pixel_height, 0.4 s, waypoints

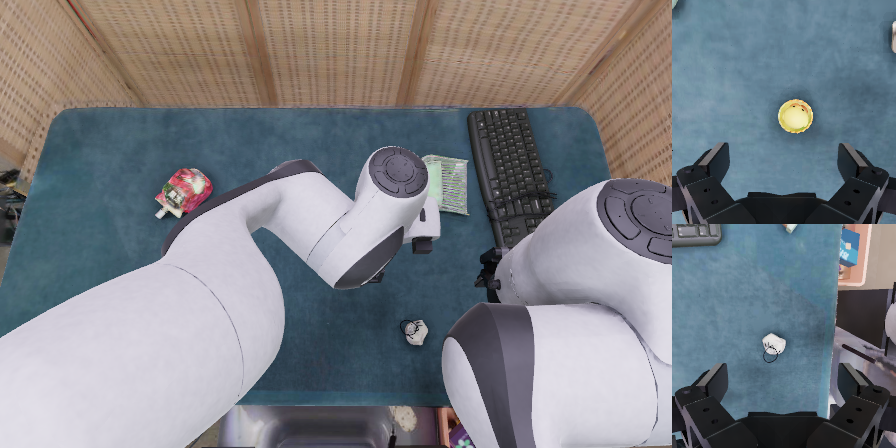R 212 564 77, 2 100 -5, 1 -6 -100, 85. L 62 718 225, -2 100 4, 1 4 -100, 85. Camera 847, 0 93 36, 100 0 0

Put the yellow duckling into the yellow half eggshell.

L369254129495500498501
